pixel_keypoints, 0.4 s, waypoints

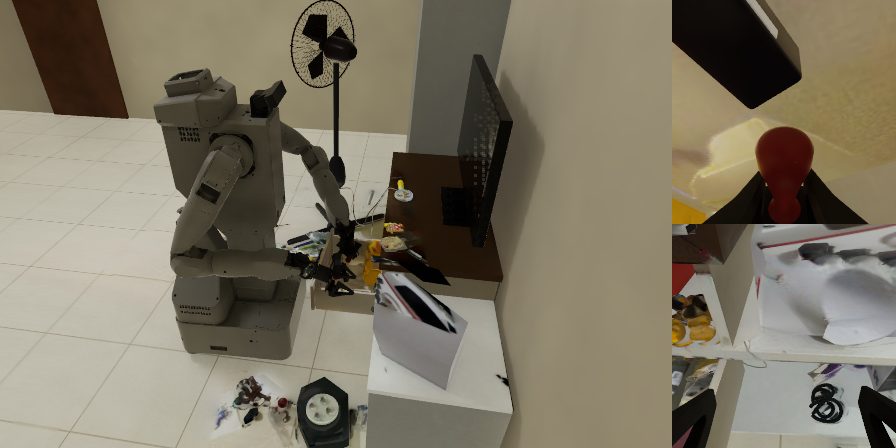R 59 223 1630, 93 36 9, -13 55 -83, 89. L 73 155 2102, 14 66 74, -79 -38 49, 23. Camera 1641, 0 -83 -56

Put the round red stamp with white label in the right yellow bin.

L512515469515538468518541473
